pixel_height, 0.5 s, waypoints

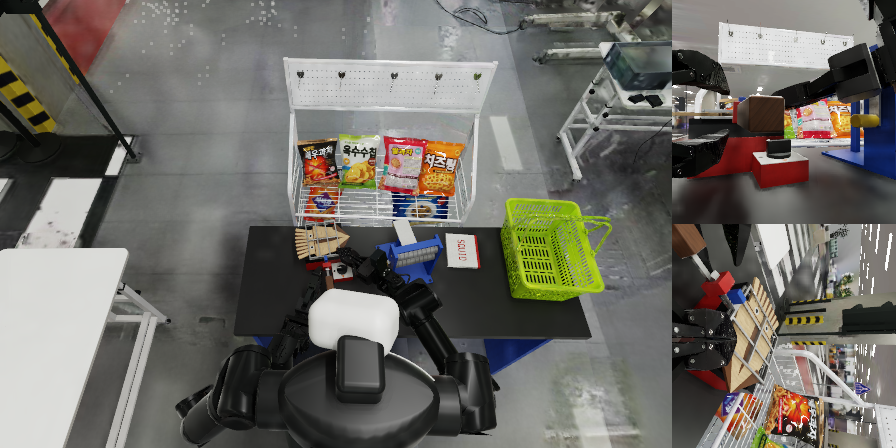R 5 1209 646, -72 25 65, 67 0 74, 0. L -64 1223 574, 31 -4 95, 1 100 4, 45. Camera 1322, -1 85 53, 100 1 0

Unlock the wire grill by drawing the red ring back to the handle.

R340252103499500499500 L326268099499499501479
